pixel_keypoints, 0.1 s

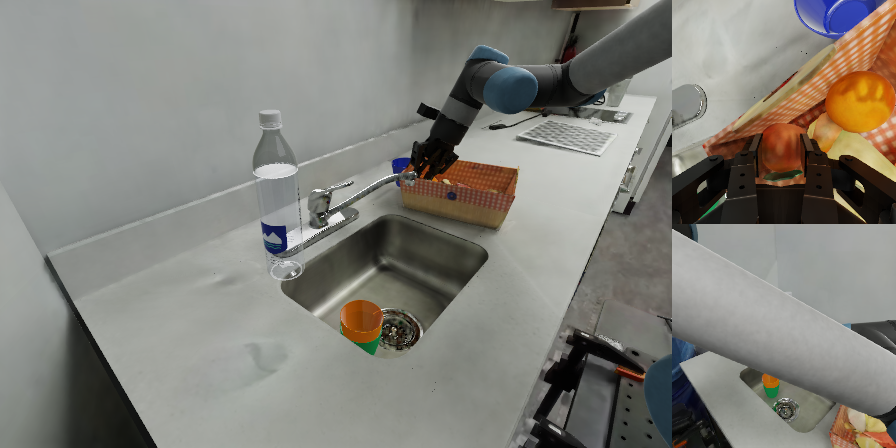R 210 -112 827, -37 80 48, 85 8 52, 31. Camera 552, -1 -86 -50

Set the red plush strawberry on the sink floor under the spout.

R619326456589397469595399449
